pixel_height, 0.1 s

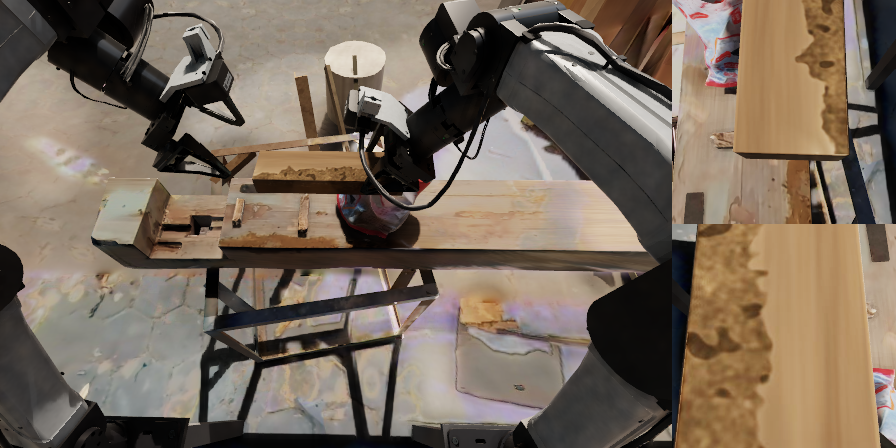R 46 371 305, -63 77 1, 6 4 100, 56. L -154 327 323, 67 75 -3, -4 -1 -100, 97. Camera 585, -1 86 50, 100 1 0

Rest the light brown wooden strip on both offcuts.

R363167214503498503459 L228143258500500500501
